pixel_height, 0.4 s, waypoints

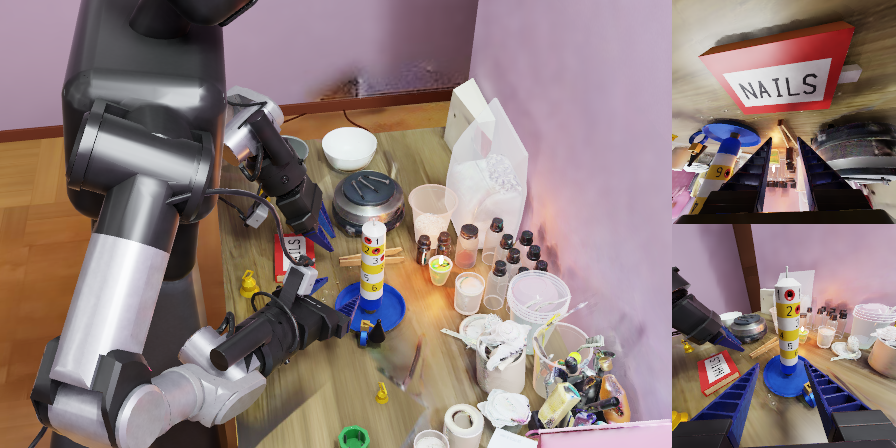R 7 997 932, 58 16 80, 80 1 -59, 65. L -12 1058 1114, 45 89 -9, 9 5 99, 39. Camera 1110, 0 67 74, 100 0 0

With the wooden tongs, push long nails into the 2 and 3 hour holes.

R350271135502526498499 L369245044505473514501
